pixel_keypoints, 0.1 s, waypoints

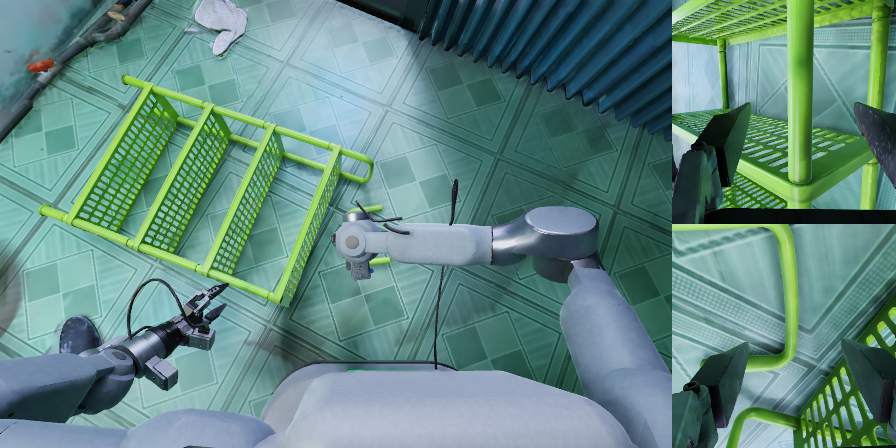R 40 35 1018, -3 0 100, -99 11 -3, 61. L -271 175 862, 48 -35 80, -24 83 51, 67. Camera 1103, 0 -26 -97

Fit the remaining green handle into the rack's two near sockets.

R516523547524518541502522542 L361637535397615528400580536
